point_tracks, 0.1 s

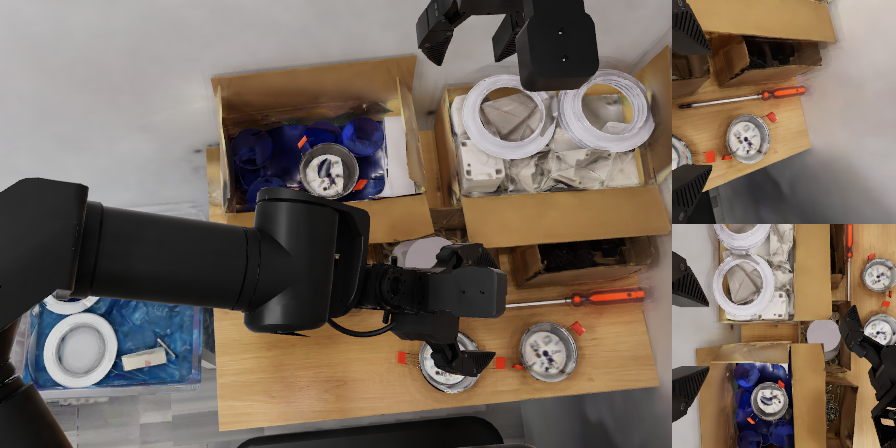R 136 -180 686, -2 19 98, -100 7 -4, 56. L 195 110 843, 66 15 74, -7 99 -13, 98. Camera 986, 0 -29 -96
0: (498.9, -15.3, 0.569)
1: (504.9, 46.3, 0.688)
2: (431.8, 50.6, 0.685)
10: (438.9, 305.9, 0.754)
11: (489.1, 358.9, 0.835)
12: (493.2, 264.3, 0.850)

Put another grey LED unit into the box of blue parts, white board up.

0: (501.1, -16.9, 0.568)
1: (508.6, 44.1, 0.687)
2: (434.8, 48.7, 0.685)
10: (461.4, 332.7, 0.773)
11: (518.0, 378.8, 0.848)
12: (507.4, 285.5, 0.871)
